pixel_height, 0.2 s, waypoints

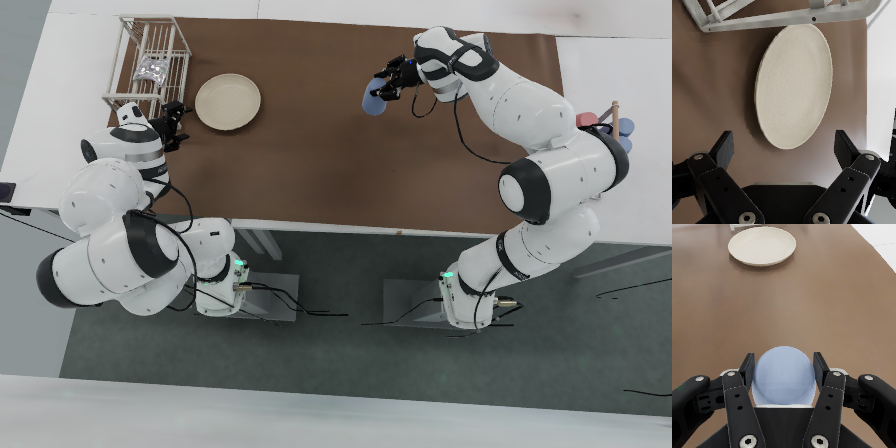R 122 988 749, -73 66 18, 24 0 97, 59. L -454 1043 654, 38 65 65, 32 -76 57, 87. Camera 1168, 0 95 30, 100 0 0

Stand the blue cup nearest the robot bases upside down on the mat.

R362082167501498500460 L189122125500500500501
